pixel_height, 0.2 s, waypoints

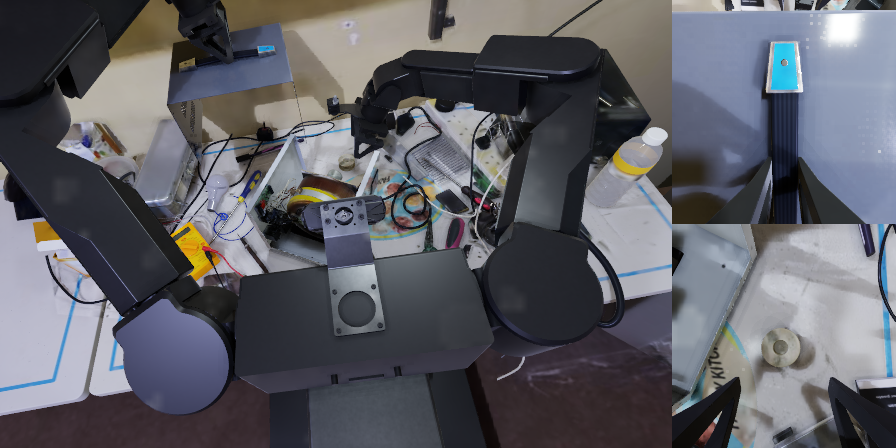R -9 628 629, -41 91 -3, -7 0 100, 70. L -235 370 619, 22 97 4, 20 0 -98, 18. Base. Camera 697, -8 84 54, 100 9 0

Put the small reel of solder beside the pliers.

R357144069500500500501 L227053329500500500482 B500500500
